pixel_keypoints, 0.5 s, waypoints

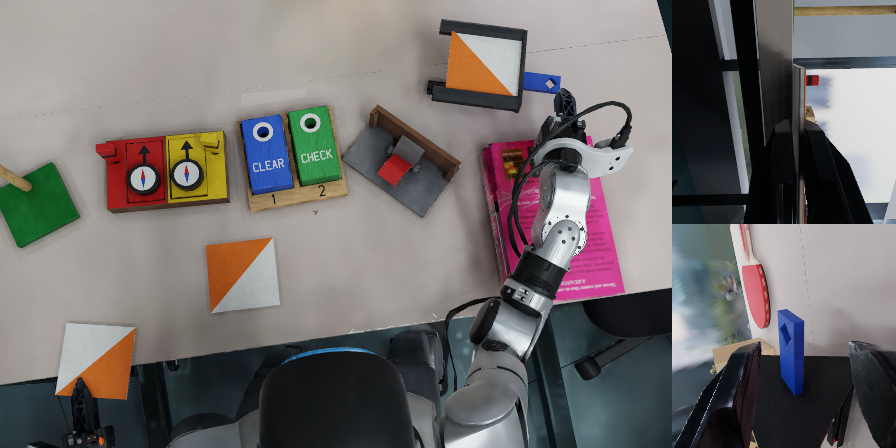R 313 -166 900, 15 -76 63, -10 62 78, 47. L -360 227 891, -21 -95 22, 0 -23 -97, 3. Camera 921, 0 -23 -97

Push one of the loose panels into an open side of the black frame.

R722411494725290490708347495 L255865499243741502248740497
